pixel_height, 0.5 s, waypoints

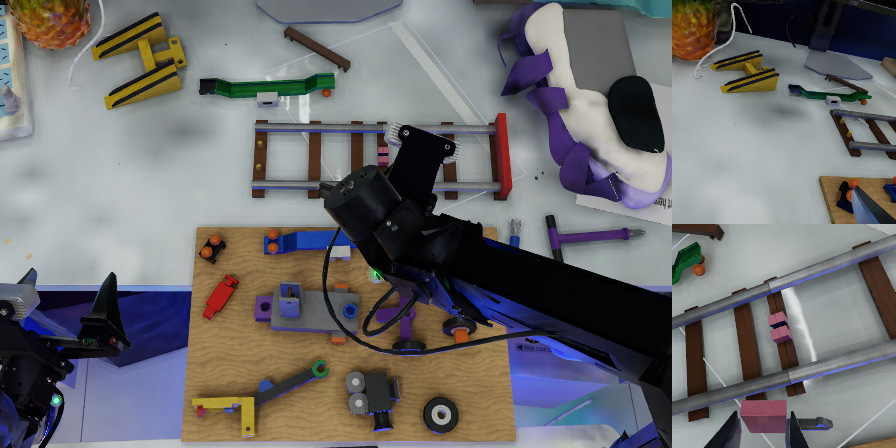R 69 773 359, 0 68 73, 95 24 -22, 19. L -273 727 229, 16 19 97, 97 -22 -11, 88. Camera 855, 1 93 37, 100 -1 0

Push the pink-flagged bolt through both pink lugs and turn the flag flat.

R351154058529484474481
